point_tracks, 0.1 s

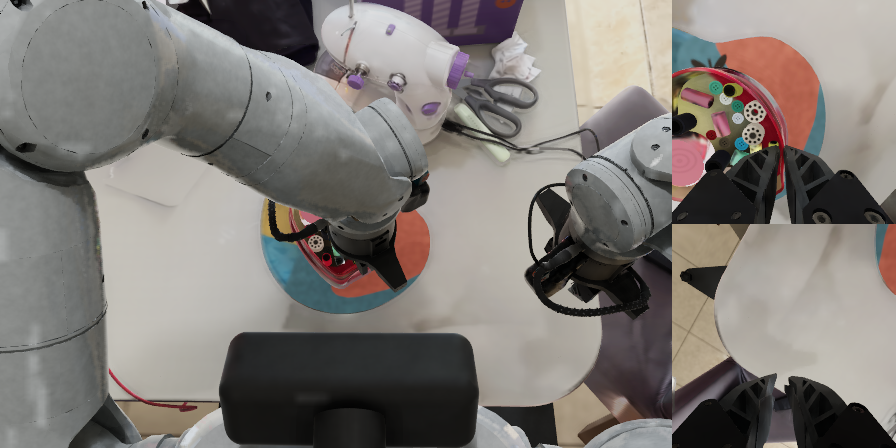R 259 59 818, 5 38 92, -52 -78 35, 13. L 31 42 886, 5 38 92, 52 78 -35, 2. Camera 886, -5 -38 -92
0: (604.4, 238.0, 0.707)
1: (583.3, 290.1, 0.812)
2: (564.1, 265.4, 0.824)
10: (360.0, 220.4, 0.775)
11: (367.4, 266.7, 0.882)
12: (357.4, 251.8, 0.890)

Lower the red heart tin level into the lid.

0: (604.5, 237.7, 0.707)
1: (583.5, 290.3, 0.812)
2: (563.8, 264.9, 0.824)
10: (359.0, 220.0, 0.775)
11: (369.6, 270.8, 0.880)
12: (353.7, 247.2, 0.892)
